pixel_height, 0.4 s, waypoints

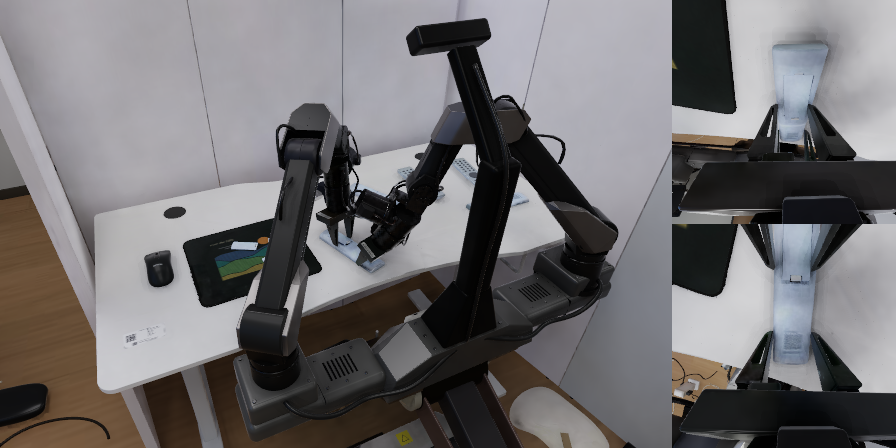R 73 676 806, -35 87 35, 73 1 69, 49. L 14 664 865, 9 99 -10, 73 0 68, 37. Camera 694, 0 59 81, 100 0 0

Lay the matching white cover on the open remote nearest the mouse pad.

R368257018500500500487 L344233043496500495466
